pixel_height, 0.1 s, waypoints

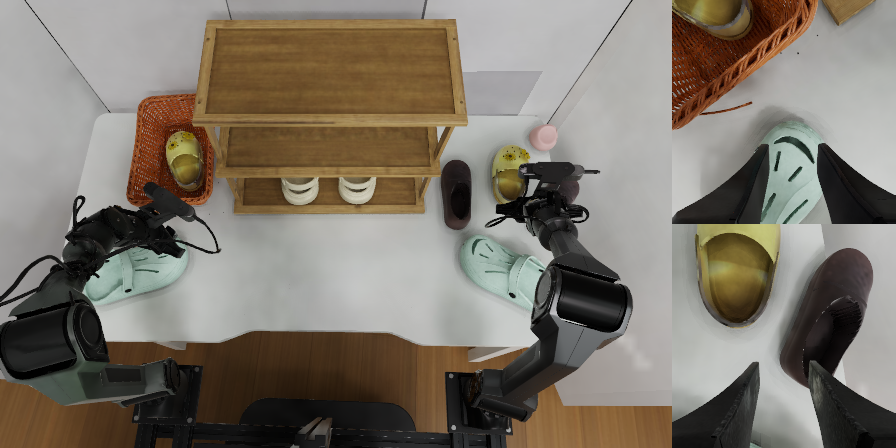R 428 930 402, 27 88 39, 96 -23 -16, 34. L -374 903 342, 5 95 31, 84 12 -53, 36. Camera 1021, -1 93 37, 100 1 0

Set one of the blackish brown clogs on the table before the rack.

R538206092502516506499 L161230123500486490499
